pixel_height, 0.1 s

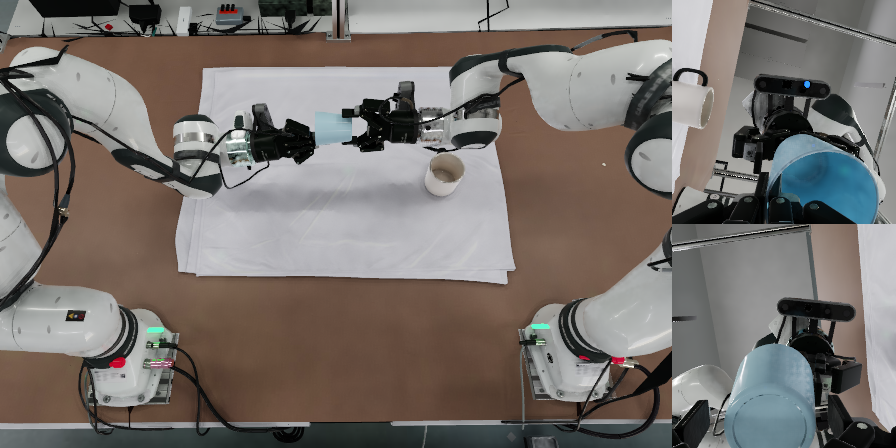R 3 772 548, -100 0 -1, 0 99 -11, 89. L -35 809 541, 99 -12 4, -12 -97 22, 6. Camera 1029, -1 93 37, 100 1 0

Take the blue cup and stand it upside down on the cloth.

R340128254500500499500 L325139220500500500494
